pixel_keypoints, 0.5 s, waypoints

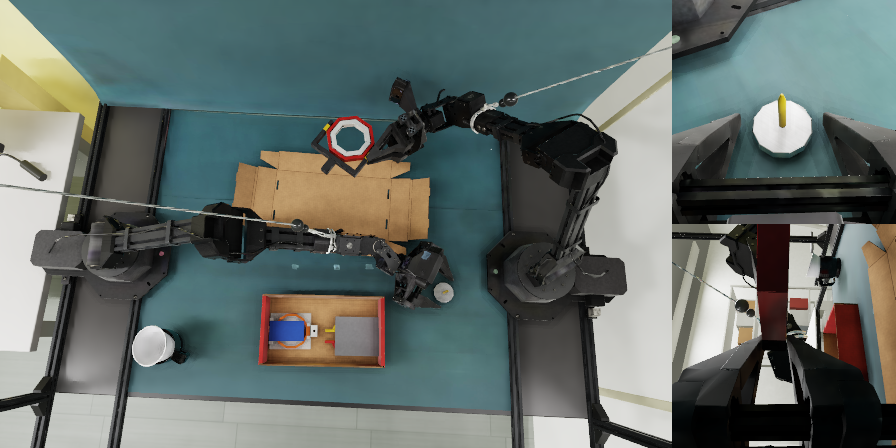R 79 -141 909, -85 50 -16, -4 24 97, 15. L 243 153 998, 78 52 35, -47 86 -21, 64. Camera 1026, 0 -24 -97

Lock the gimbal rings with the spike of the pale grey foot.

R584359500538396509536402492 L566560506594620516608576513
